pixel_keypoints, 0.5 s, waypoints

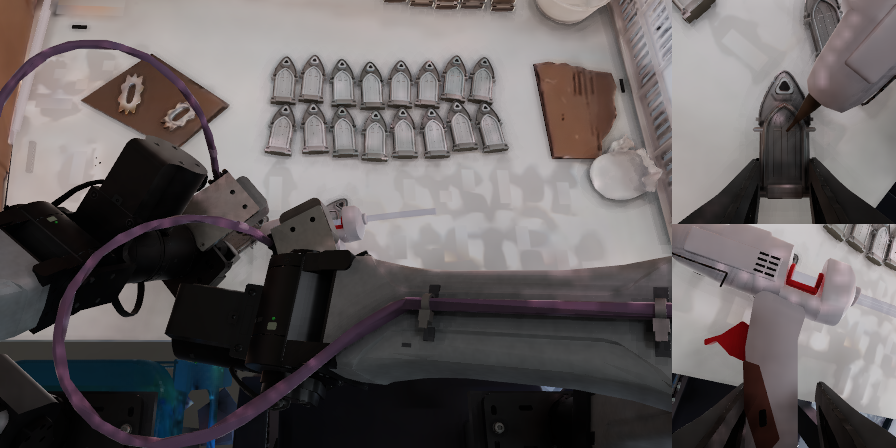R 11 67 570, 15 -12 98, 88 -44 -19, 41. L -130 28 634, 33 3 94, 65 72 -25, 29. Camera 663, 5 -37 -93

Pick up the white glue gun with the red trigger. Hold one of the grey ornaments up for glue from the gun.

R663588482638555479656542493 L360589510407563525391554508
